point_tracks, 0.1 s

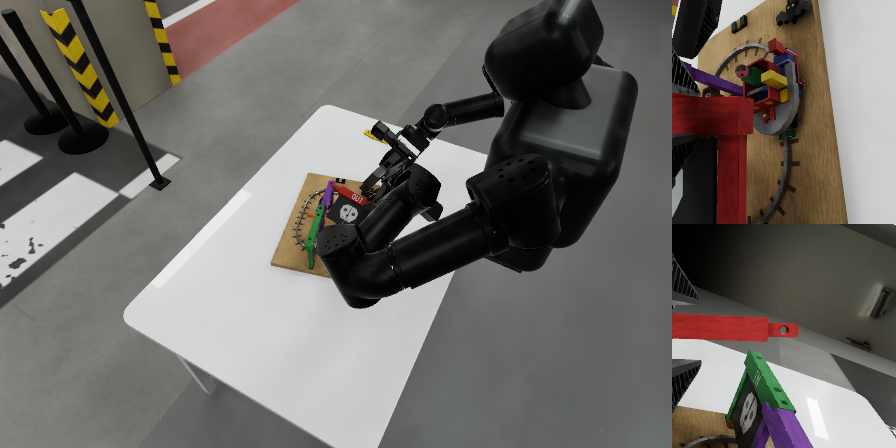R 85 -111 1224, -69 63 -36, -21 31 93, 36. L 95 -58 1185, -40 19 90, -48 79 -38, 24. Camera 1082, 0 -63 -78
0: (390.2, 163.7, 1.268)
1: (367.1, 183.0, 1.198)
2: (362.1, 190.5, 1.250)
10: (390.2, 193.2, 1.077)
11: (365.4, 209.8, 1.176)
12: (372.2, 198.1, 1.193)

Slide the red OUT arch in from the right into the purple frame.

0: (390.2, 163.8, 1.268)
1: (367.2, 183.1, 1.198)
2: (362.1, 190.5, 1.250)
10: (390.3, 191.3, 1.082)
11: (367.3, 204.6, 1.186)
12: (370.4, 199.3, 1.193)
